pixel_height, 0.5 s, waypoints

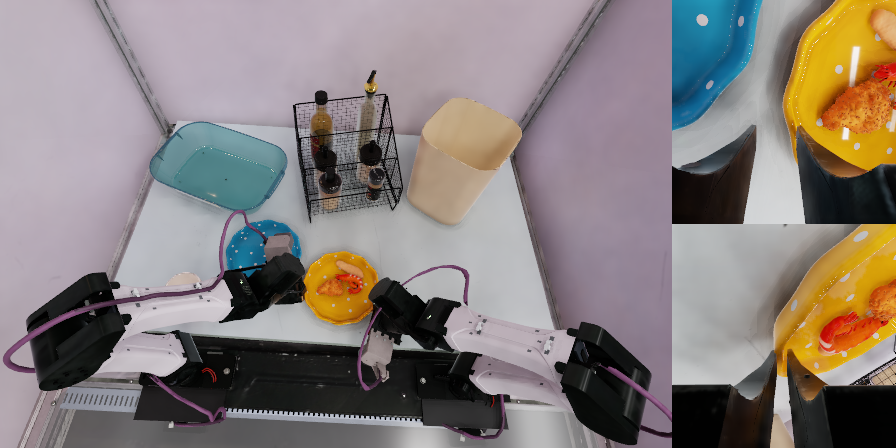R 119 834 276, -37 88 30, -85 -45 28, 6. L -75 827 313, 30 75 58, 95 -32 -8, 28. Camera 864, 2 86 51, 100 -2 0

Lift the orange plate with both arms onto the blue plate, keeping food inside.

R376303031501498500494 L301283033503498497499
